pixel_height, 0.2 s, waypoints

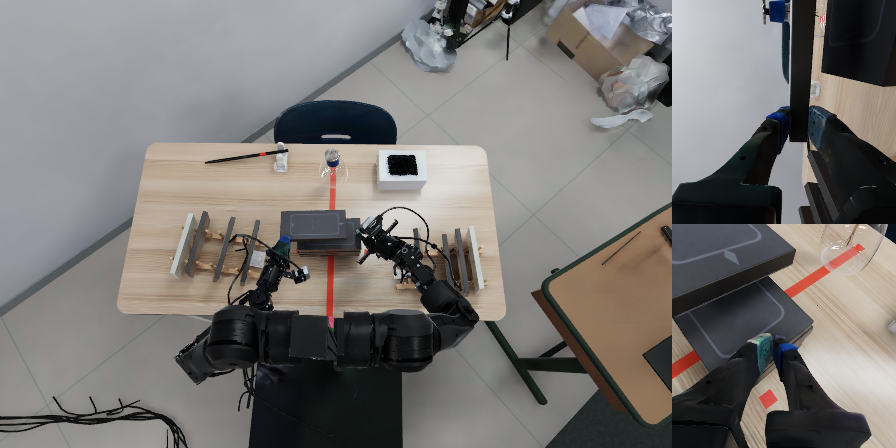R 58 1103 363, -61 56 56, 67 -1 74, 0. L -151 1062 325, 28 20 94, -1 98 -21, 13. Camera 1210, -1 94 33, 100 1 0

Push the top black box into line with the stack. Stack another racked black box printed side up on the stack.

L289240143501500499487
